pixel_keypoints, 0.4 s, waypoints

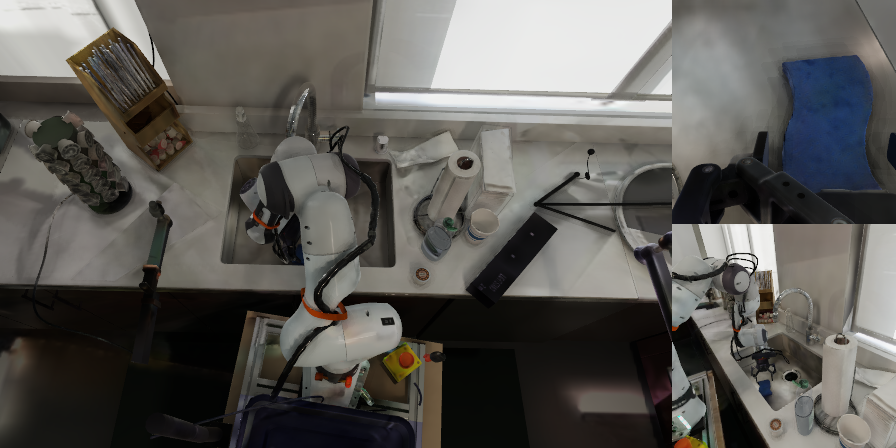R -107 96 1510, 47 62 64, -41 79 -46, 88. Camera 1278, 2 -44 -90

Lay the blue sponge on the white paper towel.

R453516512478527513464567512
